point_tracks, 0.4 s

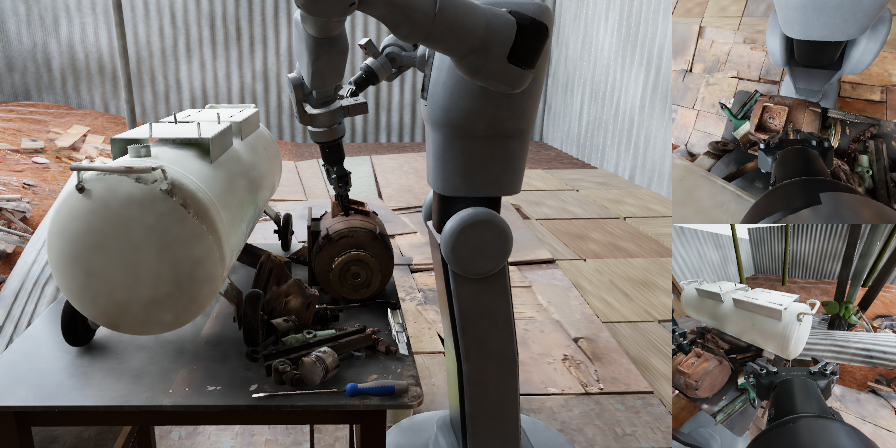R -41 -304 1707, -74 65 -14, -41 -28 87, 102. L 22 -28 1333, 20 85 49, 29 43 -86, 14. Camera 572, 0 -95 -30
0: (352.9, 88.8, 1.723)
1: (329.9, 118.3, 1.654)
2: (313.0, 112.8, 1.760)
10: (334.8, 162.0, 1.274)
11: (348.3, 214.4, 1.318)
12: (343.6, 208.0, 1.347)

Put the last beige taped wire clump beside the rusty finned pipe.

10: (330.6, 147.0, 1.251)
11: (343.3, 198.7, 1.306)
12: (340.6, 194.8, 1.322)
